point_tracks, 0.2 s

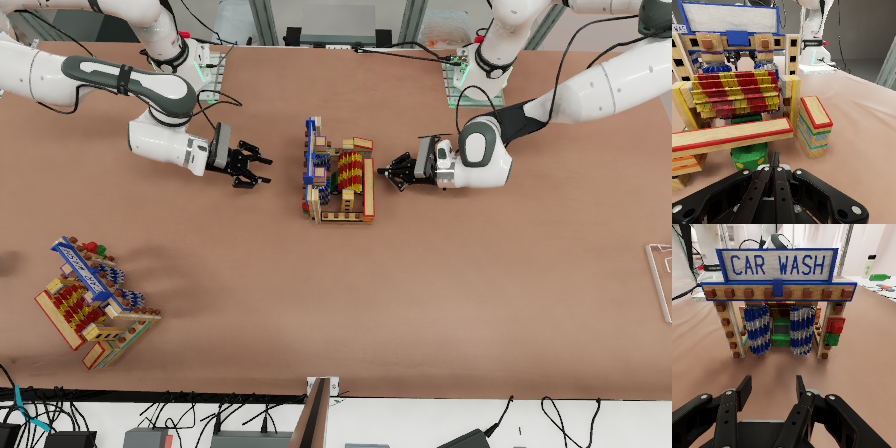R -200 -156 934, 87 17 47, -1 95 -32, 59. L 143 -165 988, -87 -10 49, 27 -91 31, 0. Camera 935, 0 -32 -95
0: (226.8, 160.9, 0.878)
1: (269.5, 159.7, 0.947)
2: (267.4, 183.7, 0.922)
10: (419.8, 171.9, 0.930)
11: (382.4, 168.7, 0.991)
12: (380.9, 174.1, 0.985)

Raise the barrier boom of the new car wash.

0: (227.2, 161.5, 0.878)
1: (269.9, 160.1, 0.948)
2: (267.8, 184.3, 0.922)
10: (410.4, 172.5, 0.944)
11: (374.0, 169.0, 1.005)
12: (372.5, 174.5, 0.998)
